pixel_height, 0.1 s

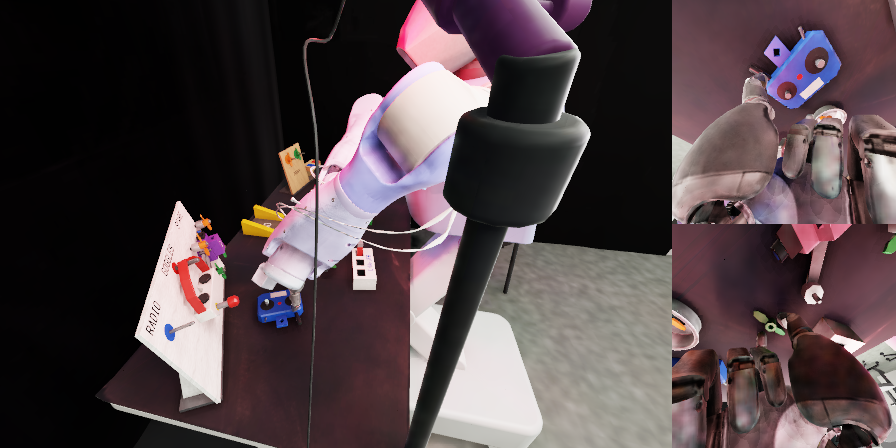R -27 581 668, -15 99 7, 40 0 92, 32, tips -52 -68 199, -48 -108 199, -28 -75 101, -8 -76 93, 11 -84 84. L -121 540 508, -33 94 -8, -25 -1 97, 90, tips -61 45 196, -62 151 196, -28 79 96, -7 80 91, 13 87 82. Camera 597, 0 55 83, 100 0 0

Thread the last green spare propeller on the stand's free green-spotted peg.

R327263011500499500483t502495498i502504499 L287292056500500500503t500500500i500500500
